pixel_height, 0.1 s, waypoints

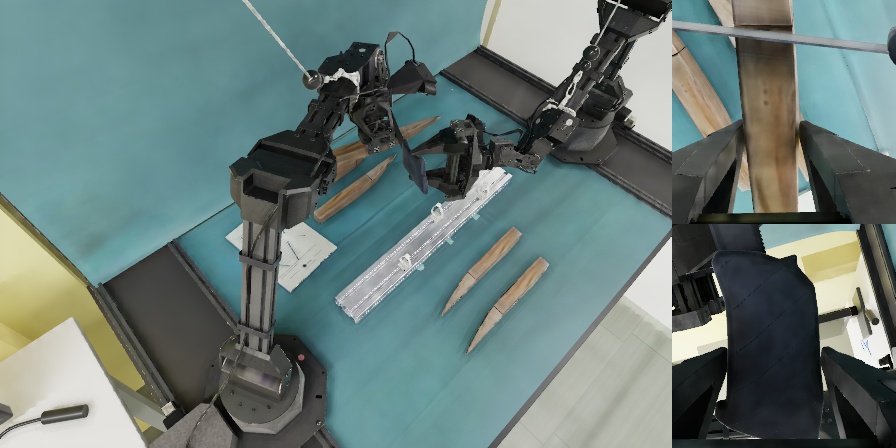R 149 609 547, -100 2 -7, 4 96 -28, 47. L 69 635 625, 11 99 3, 32 -1 -95, 27. Camera 792, 0 83 56, 100 0 0

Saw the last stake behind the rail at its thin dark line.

R430183172502498498456 L370144158500500499473
